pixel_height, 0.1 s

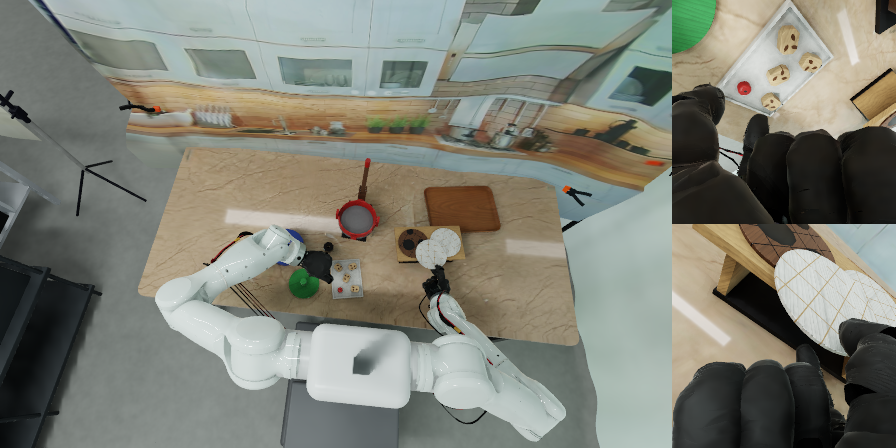R 380 1244 367, 2 0 100, 1 -100 0, 27, tips -29 -115 187, -11 -156 200, -24 -119 108, -11 -113 98, 0 -120 88. L -34 1215 334, 1 100 0, 100 -1 -7, 26, tips -41 134 200, -32 162 194, -32 128 106, -16 126 95, -5 130 83. Camera 1332, 1 92 40, 100 -1 0

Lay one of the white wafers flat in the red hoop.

R435265090500501500496t501499500i501502499 L322275117500500500503t500500500i500500500
